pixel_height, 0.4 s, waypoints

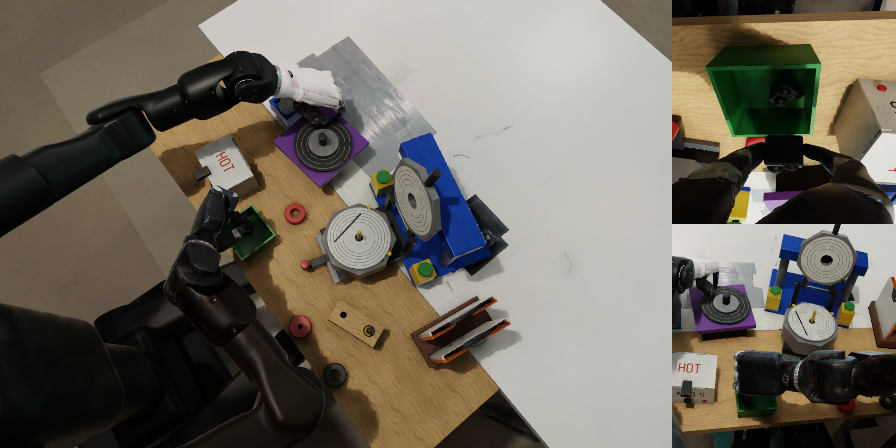R -197 834 245, 33 92 23, -59 1 81, 25, tips -19 85 181, -20 128 191, -27 87 128, -44 92 126, -64 97 121. L -19 849 456, 15 96 -24, 94 -7 33, 0, tips -2 112 160, -3 141 166, 13 111 115, 30 104 112, 46 110 111. Camera 917, -1 96 27, 100 1 0

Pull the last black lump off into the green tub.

R237237043496498507475t500500500 L323125047499497507500t500499500
